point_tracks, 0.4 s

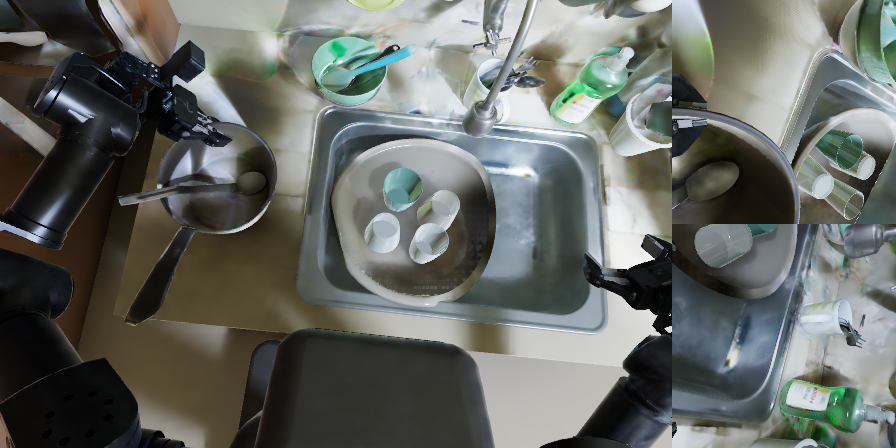R 475 35 760, -24 -61 76, 96 -27 9, 107. L -221 -168 842, 62 29 73, 17 86 -49, 7. Camera 985, 2 -27 -96
0: (664.1, 294.4, 0.669)
1: (575.5, 253.8, 0.754)
2: (641.3, 234.3, 0.765)
10: (165.4, 107.2, 0.755)
11: (222.2, 142.6, 0.836)
12: (221.6, 131.8, 0.849)

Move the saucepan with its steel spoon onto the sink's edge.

10: (152.3, 93.4, 0.761)
11: (211.9, 117.0, 0.850)
12: (208.6, 110.4, 0.859)
